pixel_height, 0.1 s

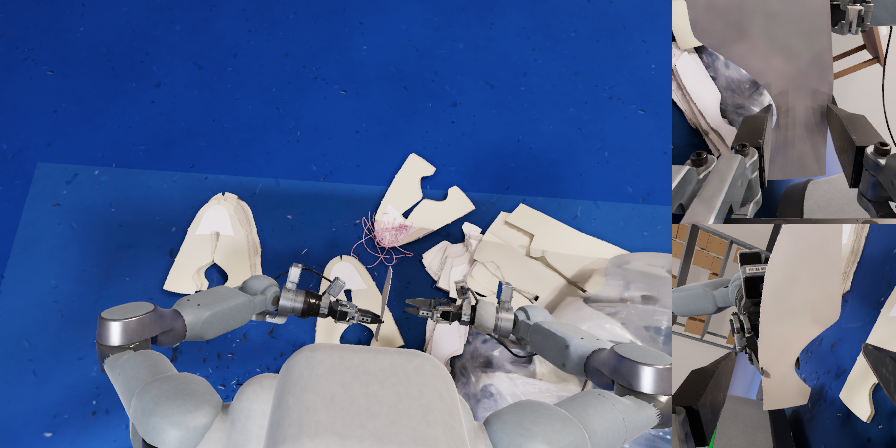R 185 1231 222, -98 12 18, 18 90 40, 84. L 113 1241 190, 98 12 -18, 3 -90 -42, 34. Camera 1447, 1 94 33, 100 -1 0

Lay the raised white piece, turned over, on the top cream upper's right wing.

R423304217513488480507 L380322187495490524498
